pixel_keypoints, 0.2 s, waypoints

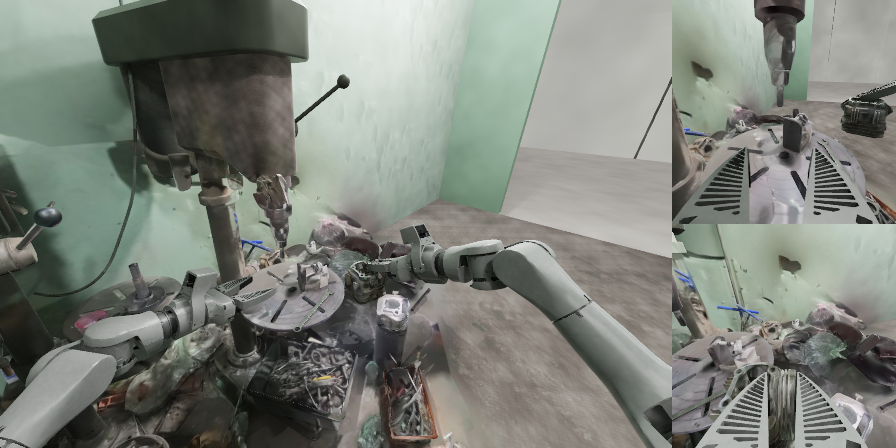R 118 119 794, -48 14 87, 86 -15 50, 34. L -211 171 750, 53 -11 84, 84 23 -49, 81. Base. Camera 546, 1 -91 -42

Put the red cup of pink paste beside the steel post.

R568560500538562511543559489 L389612511438599510416581506 B500500500
